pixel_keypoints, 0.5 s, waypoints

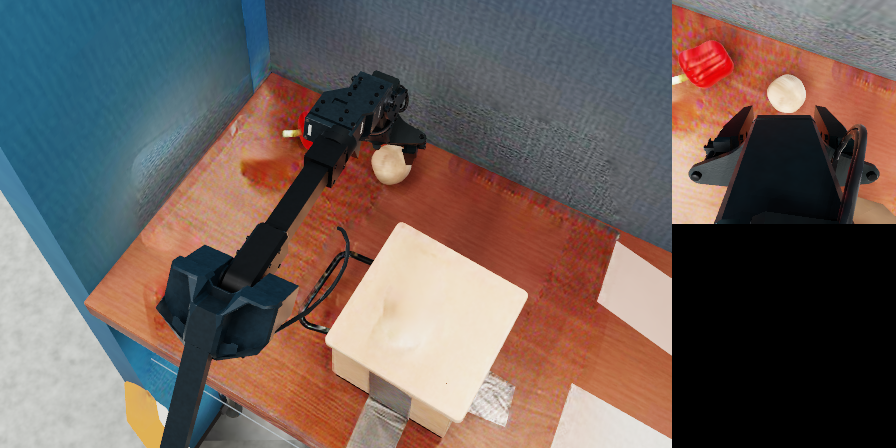R 54 -87 955, 14 21 97, 97 15 -18, 56. Camera 879, 0 -50 -87

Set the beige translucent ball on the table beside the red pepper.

done
